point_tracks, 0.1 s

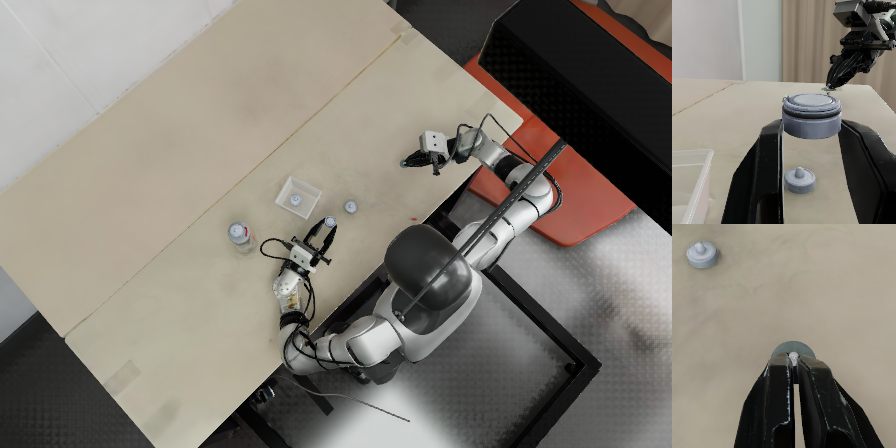R 177 -151 1423, -85 20 50, -5 -95 30, 3. L -17 3 1354, 56 -83 4, 82 55 -17, 25. Camera 1392, 0 -28 -96
0: (455.6, 149.1, 1.364)
1: (409.3, 166.5, 1.420)
2: (408.5, 157.6, 1.427)
10: (299.8, 268.2, 1.350)
11: (336.9, 230.5, 1.350)
12: (320.9, 219.8, 1.358)

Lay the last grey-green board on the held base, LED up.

0: (455.6, 147.9, 1.362)
1: (408.9, 164.2, 1.417)
2: (408.2, 156.6, 1.423)
10: (299.7, 268.3, 1.350)
11: (332.3, 227.5, 1.352)
12: (325.2, 222.8, 1.356)
